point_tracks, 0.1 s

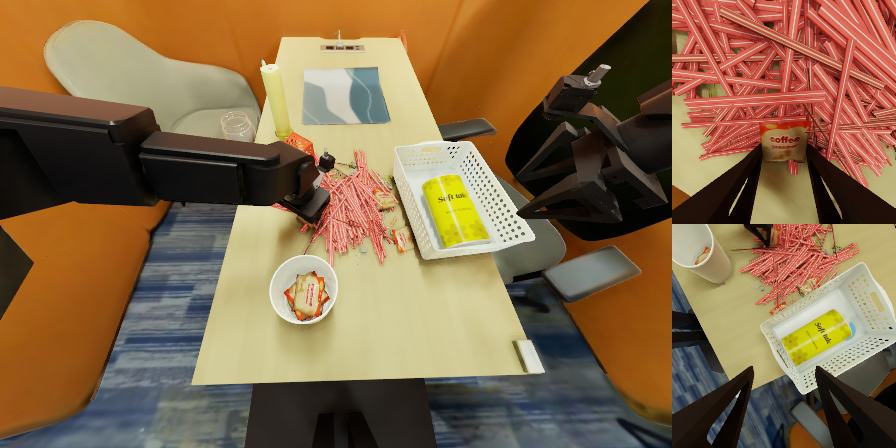R 262 -43 289, -36 34 87, 40 -78 47, 69. L -65 -24 500, 5 42 90, 82 49 -28, 49. Base. Camera 444, 1 -51 -86
0: (686.9, 127.2, 0.185)
1: (529.9, 217.5, 0.268)
2: (528.0, 170.6, 0.310)
10: (297.2, 183.4, 0.391)
11: (320.0, 221.1, 0.490)
12: (297.0, 207.1, 0.509)
base: (0.000, 0.000, 0.000)

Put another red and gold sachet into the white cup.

0: (686.7, 127.5, 0.185)
1: (529.8, 217.5, 0.269)
2: (528.0, 170.9, 0.310)
10: (296.9, 183.5, 0.391)
11: (319.1, 221.1, 0.490)
12: (297.0, 207.7, 0.509)
